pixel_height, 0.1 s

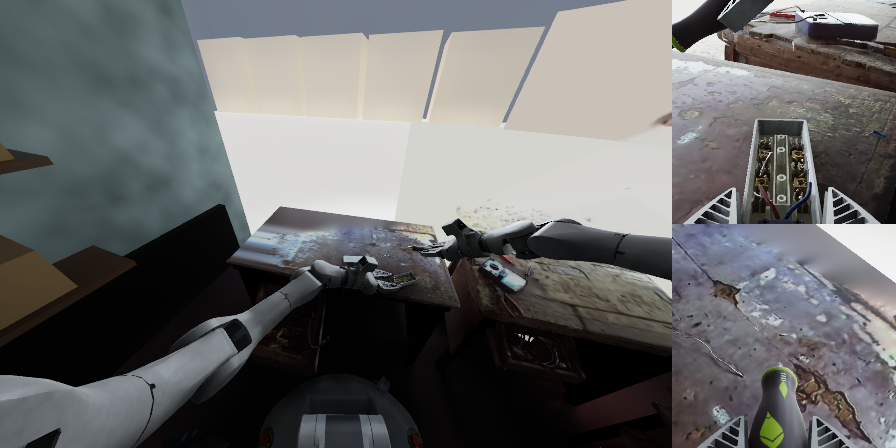R 389 535 590, -29 71 64, 80 -18 57, 36. L 244 624 500, 88 41 26, 28 0 -96, 49. Base. Camera 646, 1 57 82, 100 -2 0

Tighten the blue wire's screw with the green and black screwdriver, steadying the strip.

R427253089512505513464 L393282019500500501493 B500500500
